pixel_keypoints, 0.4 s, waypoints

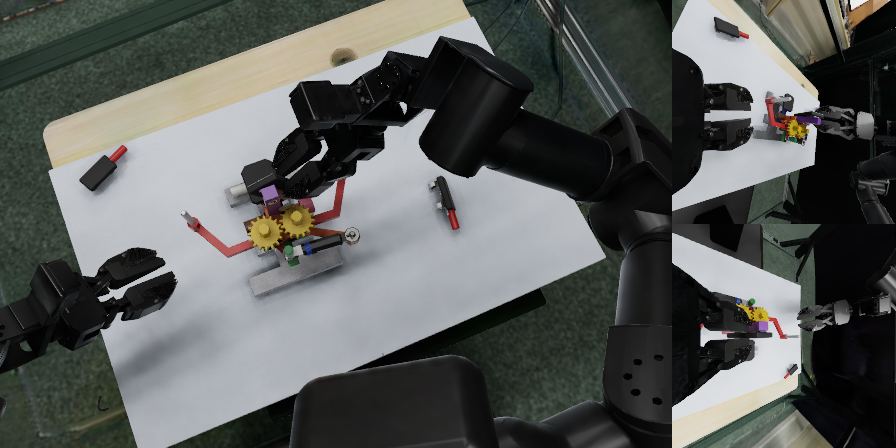R -68 -64 917, -64 42 64, -37 -90 23, 12. L -248 68 928, 63 -32 71, 62 76 -20, 15. Camera 1046, 1 -28 -96

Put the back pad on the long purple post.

R518372534453444509448425506 L250623500334587499318555500
